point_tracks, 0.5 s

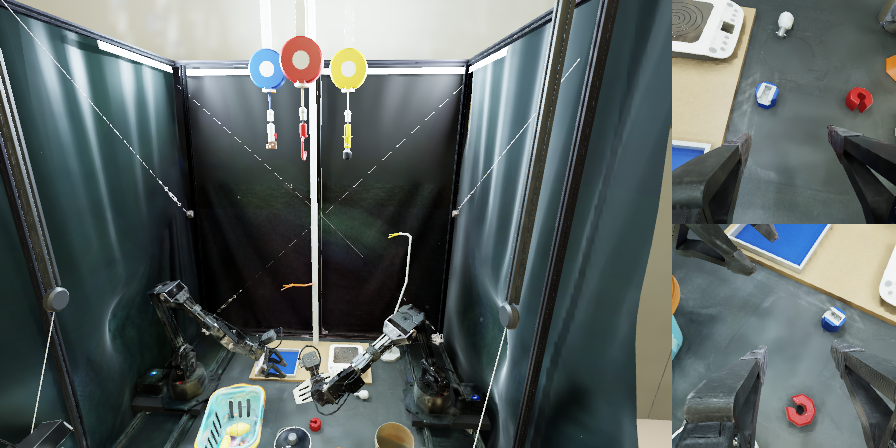R -102 568 1135, -39 30 87, 88 -18 45, 50. L -201 563 1248, 84 51 18, 10 18 -98, 60. Camera 1026, 1 -96 -28
0: (318.6, 391.0, 1.030)
1: (297.7, 389.9, 1.119)
2: (316.0, 381.8, 1.151)
10: (256.3, 356.5, 1.226)
11: (283.4, 376.6, 1.208)
12: (284.5, 363.6, 1.287)

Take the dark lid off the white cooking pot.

0: (317.9, 398.0, 0.961)
1: (294.9, 404.6, 1.036)
2: (313.7, 394.7, 1.073)
